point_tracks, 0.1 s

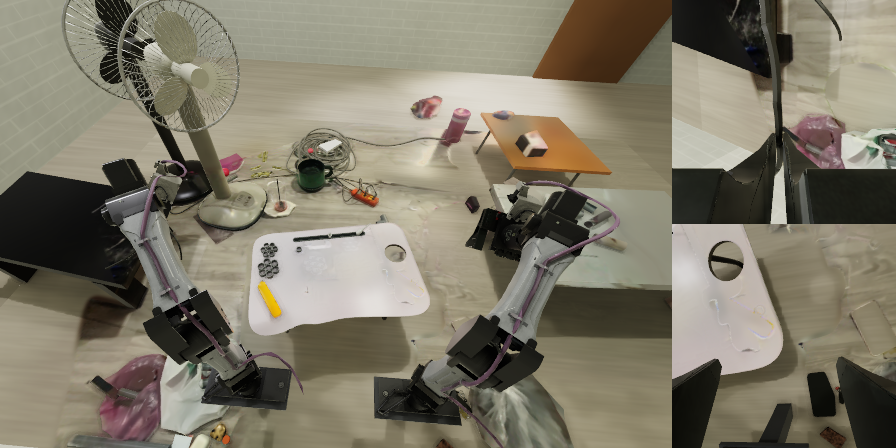R 394 60 717, -5 -4 100, 96 28 6, 87. L -486 11 700, -48 4 88, 83 34 44, 5. Camera 1126, 3 -64 -77
0: (517.8, 253.3, 0.597)
1: (466.2, 241.1, 0.714)
2: (503.7, 252.3, 0.720)
10: (140.5, 226.8, 0.594)
11: (153.0, 230.0, 0.705)
12: (142.0, 226.7, 0.694)

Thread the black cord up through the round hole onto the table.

0: (525.6, 254.8, 0.608)
1: (471.9, 237.1, 0.717)
2: (505.5, 248.9, 0.735)
10: (142.6, 216.9, 0.569)
11: (154.5, 217.0, 0.679)
12: (145.2, 214.5, 0.670)
